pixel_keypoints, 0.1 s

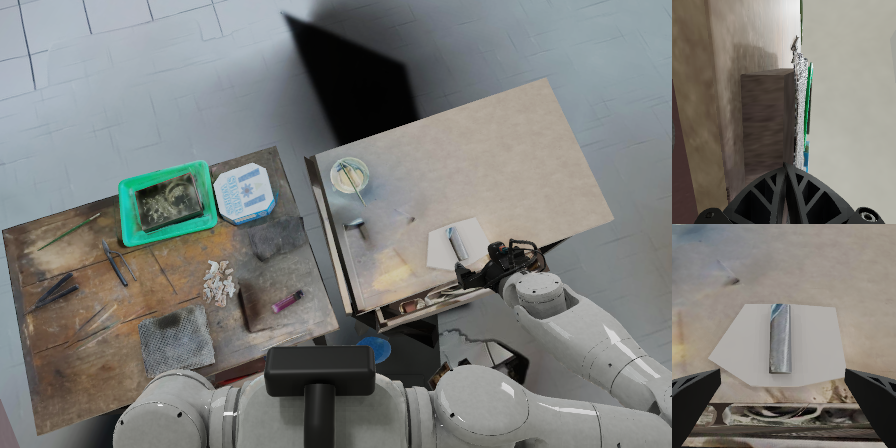R 326 86 1172, -20 -27 94, 93 -34 10, 88. L -344 346 1166, -22 -85 48, -5 -48 -88, 6. Camera 1246, -1 -31 -95

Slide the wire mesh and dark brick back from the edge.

R669586500620570500665543500 L352811499346727501348730496
